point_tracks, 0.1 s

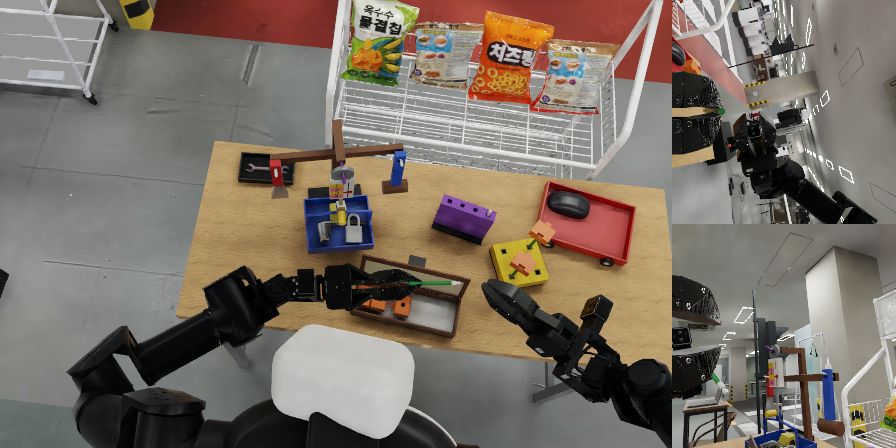R 281 113 1086, -78 -63 6, -21 34 92, 22. L 146 110 1103, 100 -6 -6, 5 98 -17, 7. Camera 1328, 2 -39 -92
0: (542.9, 328.4, 1.079)
1: (495.7, 283.4, 1.067)
2: (485.4, 289.1, 1.105)
10: (350.0, 287.1, 1.110)
11: (415.4, 290.9, 1.100)
12: (414.4, 276.5, 1.105)

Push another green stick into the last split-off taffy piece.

0: (543.5, 328.2, 1.080)
1: (496.3, 283.2, 1.067)
2: (485.9, 288.9, 1.106)
10: (349.6, 274.6, 1.110)
11: (410.7, 289.5, 1.126)
12: (411.9, 279.0, 1.130)
